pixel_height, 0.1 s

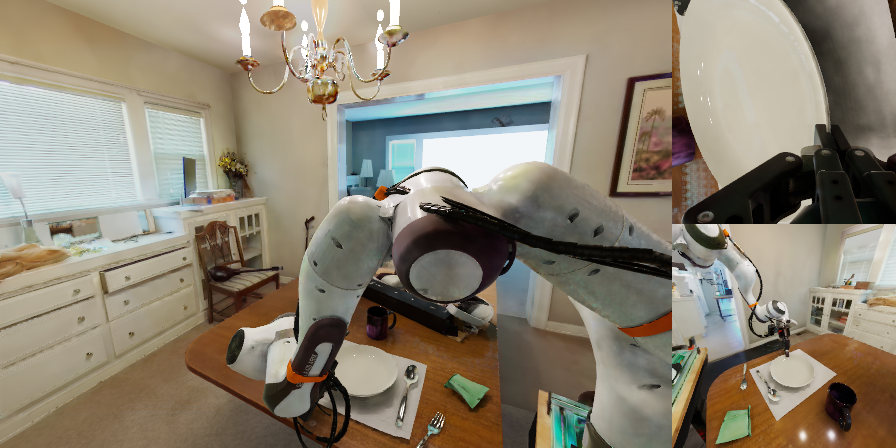R -14 590 638, 58 69 45, -51 73 -46, 4. Camera 627, 0 21 98, 100 1 0

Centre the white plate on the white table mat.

R332388028504501502496
